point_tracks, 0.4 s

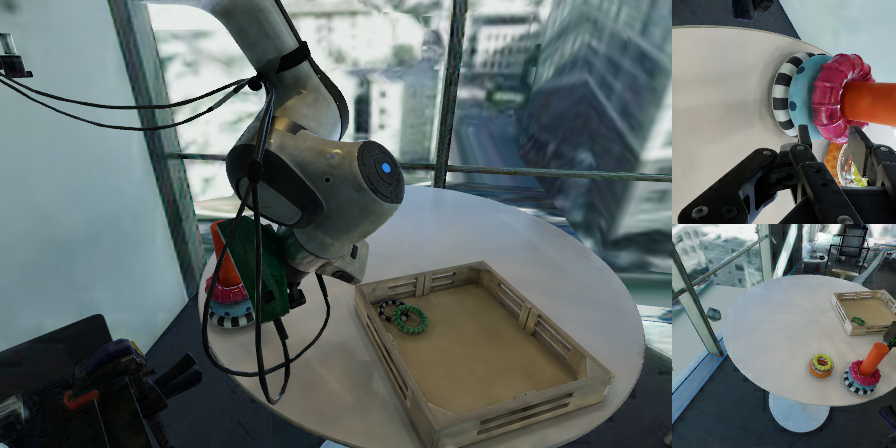R -127 98 630, -51 44 74, -44 -87 21, 33. Camera 495, -1 -88 -48
0: (290.2, 255.7, 0.541)
1: (266.5, 297.1, 0.624)
2: (253.8, 268.4, 0.635)

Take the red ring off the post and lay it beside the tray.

0: (285.6, 262.4, 0.534)
1: (263.8, 296.8, 0.625)
2: (248.7, 268.8, 0.629)
